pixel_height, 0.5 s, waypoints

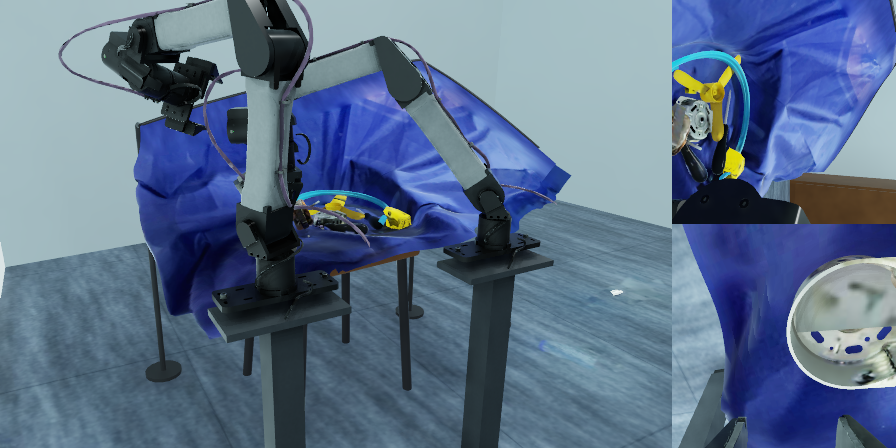R -106 320 1120, 5 100 -1, -28 2 96, 33. L -252 105 1136, 41 33 85, 32 -93 21, 89. Camera 421, 0 30 95, 100 0 0

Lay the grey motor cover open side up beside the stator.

R284203116501500504501 L210104316500500500501
